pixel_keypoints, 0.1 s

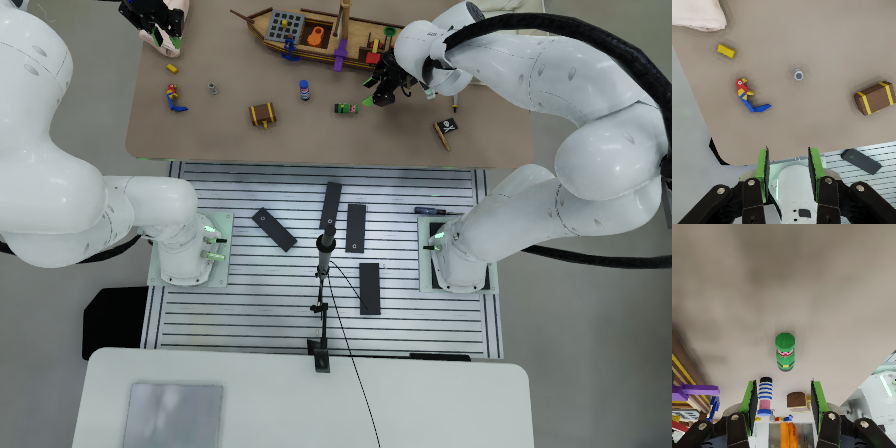R 91 -363 1035, -55 19 81, -3 97 -25, 51. L -397 -434 881, -1 25 97, 98 19 -4, 38. Camera 1003, 1 -25 -97

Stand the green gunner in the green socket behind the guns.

R567277511534292502533322504 L308163500345230500321223500
